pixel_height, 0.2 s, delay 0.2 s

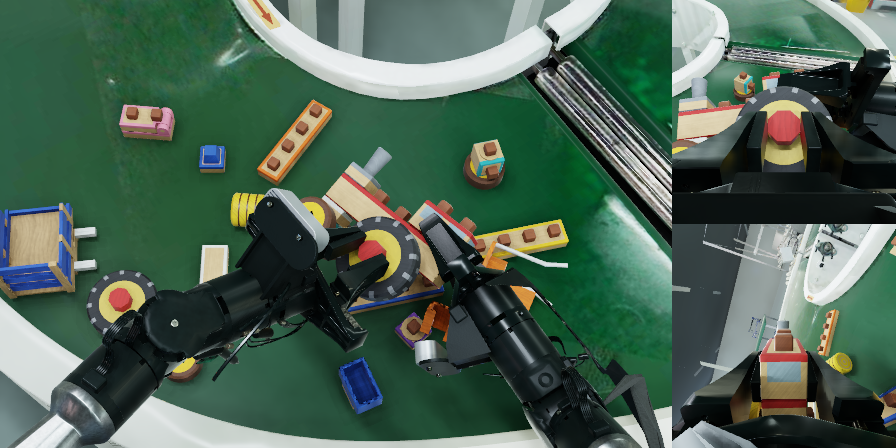R 102 847 401, -49 7 87, 32 94 10, 31. L 32 796 352, 76 40 51, 59 -11 -80, 24. Camera 1019, 0 90 43, 100 0 0

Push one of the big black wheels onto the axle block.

R424223201508496506469 L370271191491505502476
